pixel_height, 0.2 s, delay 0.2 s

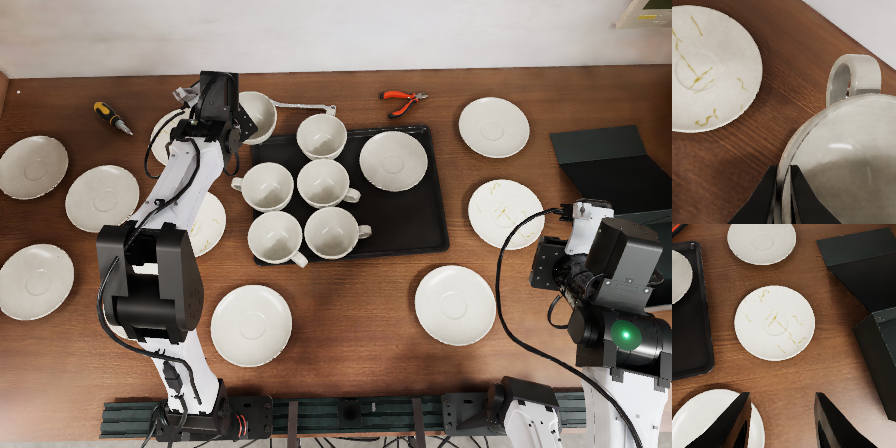R 325 679 216, 14 75 65, 99 -4 -16, 35. L -221 783 493, -16 80 58, 82 -23 53, 8. Camera 920, -1 94 35, 100 1 0

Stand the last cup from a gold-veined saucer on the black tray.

R555246241500500500501 L234128133501503498492
